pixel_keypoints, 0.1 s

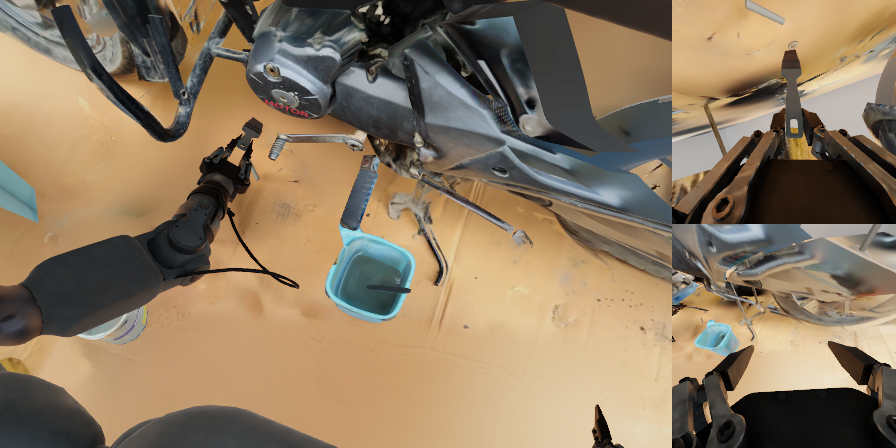R 386 240 805, 10 -55 83, 99 13 -3, 101. L -171 -156 1180, 25 -68 69, -87 -47 -15, 20. Camera 1214, 0 -33 -94

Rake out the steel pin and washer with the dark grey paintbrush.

L377454492397389495406397493
